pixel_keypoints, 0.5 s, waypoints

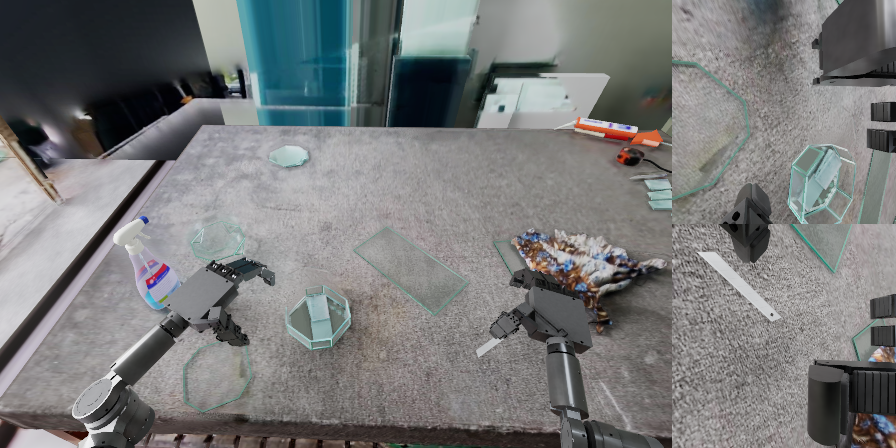R 410 207 734, -19 46 87, -77 47 -42, 121, tips -60 -29 152, -100 -166 147, -76 -187 143, -6 -90 65. L -200 195 714, 35 71 61, 11 -68 73, 123, tips -62 50 146, -92 187 127, -70 213 122, -11 105 32. Base. Camera 730, -1 -72 -69

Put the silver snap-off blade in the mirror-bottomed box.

R718616500694607502659664498t500500500i500501500m500501500r500500499 L361596470406603478382695467t500500500i500500500m500500500r500500500
